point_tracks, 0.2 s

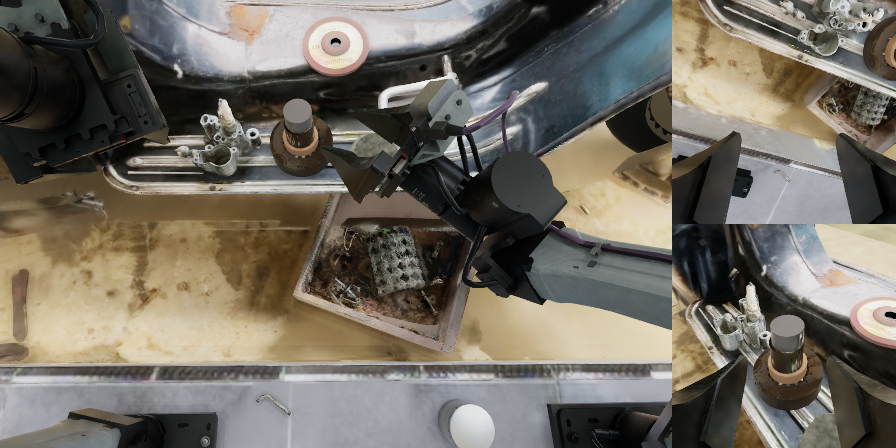R 13 -111 473, -79 -61 5, 60 -75 28, 62. L -212 -77 380, -10 -14 99, 93 -37 4, 75. Camera 552, 1 -31 -95
0: (424.9, 192.9, 0.466)
1: (325.8, 156.7, 0.461)
2: (365.8, 110.6, 0.484)
10: (40.8, 133.7, 0.262)
11: (166.2, 127.8, 0.382)
12: (74.5, 162.6, 0.378)

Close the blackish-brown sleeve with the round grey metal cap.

done
